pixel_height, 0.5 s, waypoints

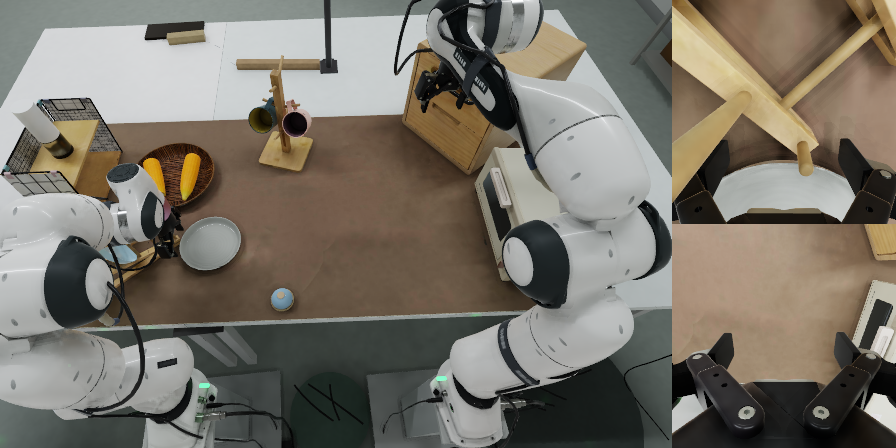R 254 631 702, -6 100 1, 98 5 19, 88. L -481 1010 537, 0 100 1, -1 -1 100, 88. Camera 1028, 0 86 51, 100 0 0

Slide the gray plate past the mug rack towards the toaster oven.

L222243003499496500500
